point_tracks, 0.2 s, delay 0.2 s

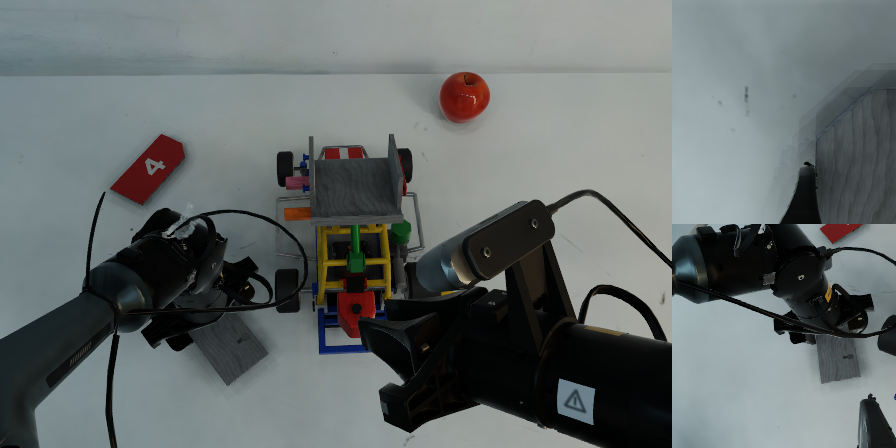R 37 71 385, -66 -6 75, 73 -31 61, 21. L -160 118 693, -9 44 89, 76 -55 34, 61. Camera 684, 0 -53 -85
0: (551.3, 369.6, 0.295)
1: (368.1, 337.4, 0.372)
2: (407.0, 313.0, 0.397)
10: (196.0, 285.7, 0.585)
11: (236.0, 298.7, 0.707)
12: (181.8, 338.0, 0.679)

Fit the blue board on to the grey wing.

0: (551.2, 368.8, 0.295)
1: (368.0, 337.0, 0.372)
2: (406.8, 312.7, 0.397)
10: (194.5, 282.0, 0.577)
11: (222.8, 305.7, 0.691)
12: (195.1, 325.6, 0.677)
